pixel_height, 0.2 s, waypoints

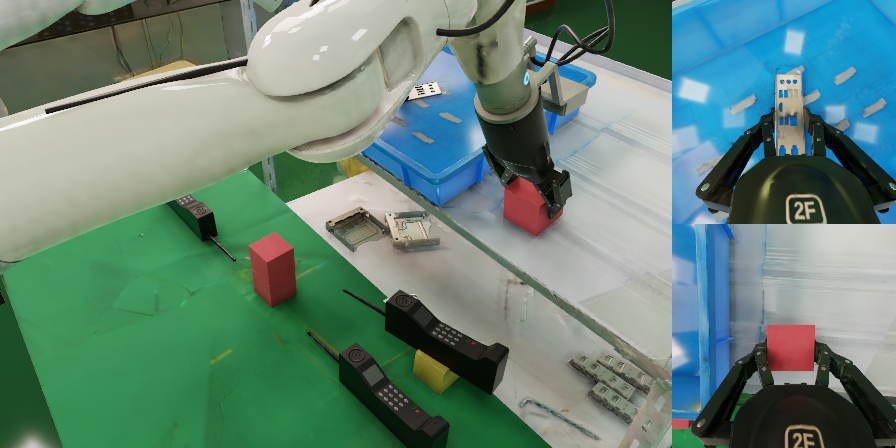R 286 504 660, 41 86 31, 63 -2 -78, 60. L 122 510 1025, 74 66 12, 10 7 -99, 45. Camera 817, 0 64 77, 100 1 0

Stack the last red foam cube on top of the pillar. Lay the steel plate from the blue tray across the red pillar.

R535204310499501500487 L399093304500500501489
